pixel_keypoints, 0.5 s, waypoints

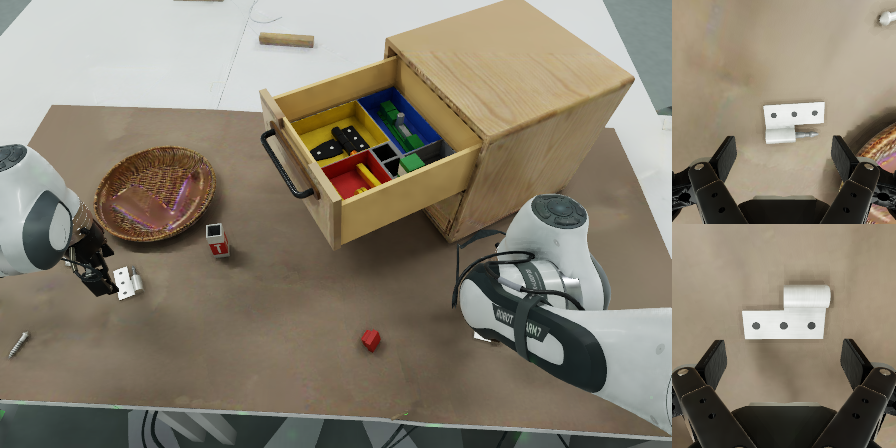R 294 174 873, 1 56 83, -27 80 -54, 87. L -448 98 899, 4 55 83, -36 -77 53, 87. Camera 862, 0 -57 -82

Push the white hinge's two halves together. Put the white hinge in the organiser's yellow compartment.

R669592500653599498648669502 L251529527273541523282608524
